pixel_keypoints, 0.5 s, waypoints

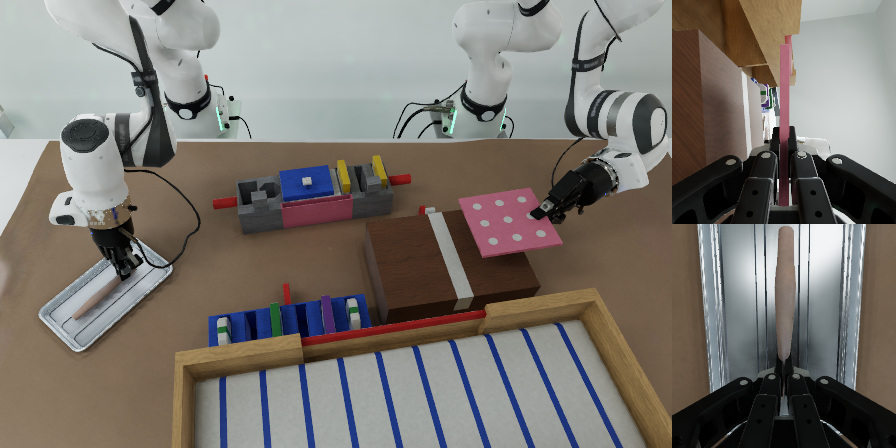R -442 103 975, -14 72 68, -80 -49 36, 5. L 378 -16 880, -84 44 -32, -6 -66 -75, 8. Camera 860, 0 -60 -80

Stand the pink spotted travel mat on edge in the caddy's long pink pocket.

R279513500292577501287570499 L712355357644389418646404404
